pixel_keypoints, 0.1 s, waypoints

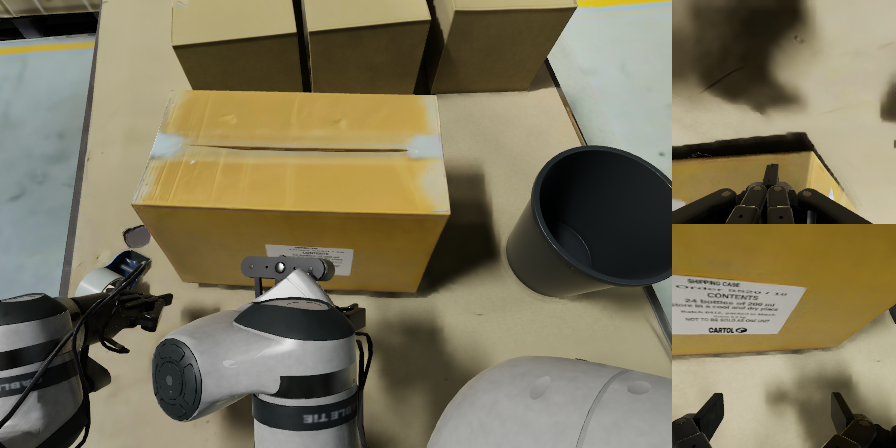R -10 137 678, 37 1 93, 93 0 -37, 89. L -312 139 762, 44 -4 90, -86 -32 40, 0. Camera 864, 0 -41 -91

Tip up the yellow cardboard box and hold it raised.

R454681598449623573508633595 L310670575358621556364624560
